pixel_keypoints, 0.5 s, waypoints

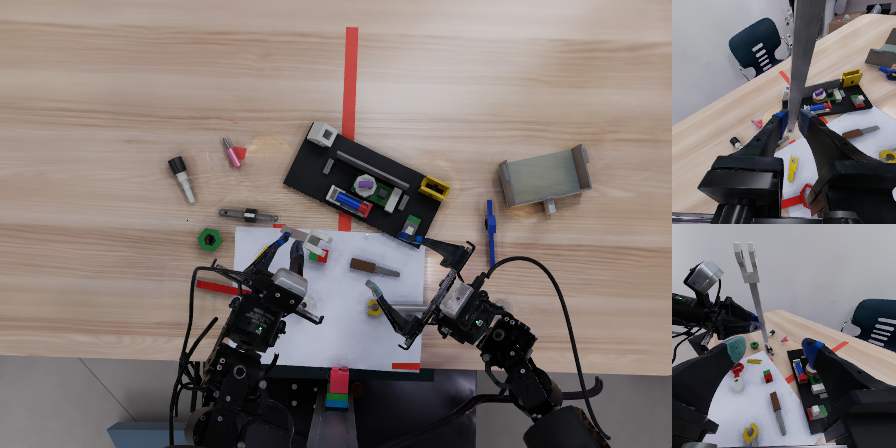R 68 48 1020, -82 -57 -5, 57 -82 12, 69. L -61 22 1049, 35 -85 40, 84 47 27, 12. Camera 1209, 0 -7 -100

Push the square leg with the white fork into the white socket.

R677653561592604578635532573 L475532532507423528495414529
